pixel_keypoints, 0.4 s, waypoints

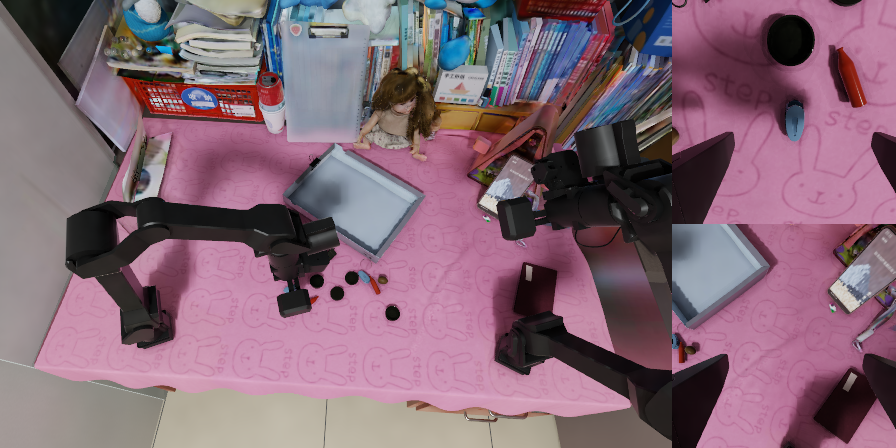R 332 -21 652, -15 2 99, 97 -21 15, 86. L -99 128 821, 0 50 86, 25 84 -49, 86. Camera 830, 2 -50 -87

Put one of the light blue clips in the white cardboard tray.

R745476500 L448554503459622502449556502
